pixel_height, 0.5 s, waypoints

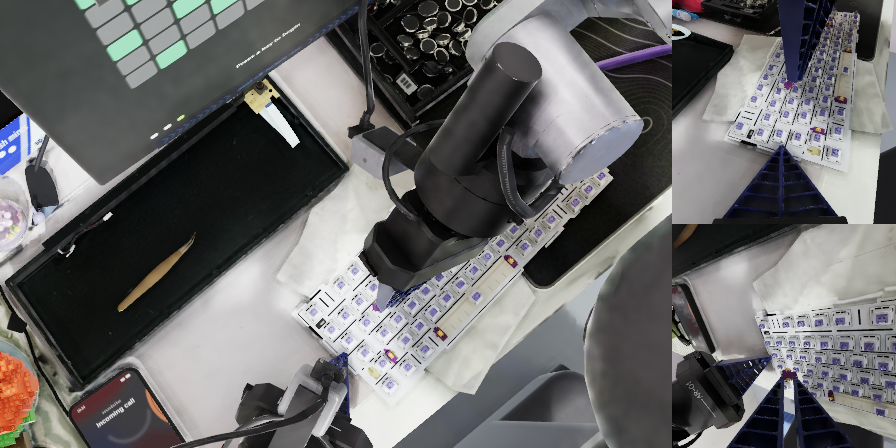R 47 805 101, -39 85 -36, 75 52 41, 12. L 5 846 47, 37 56 74, 90 -1 -44, 0. Camera 861, 0 98 21, 100 0 0

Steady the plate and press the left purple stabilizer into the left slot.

R386324054484533476488 L342362015499499501500
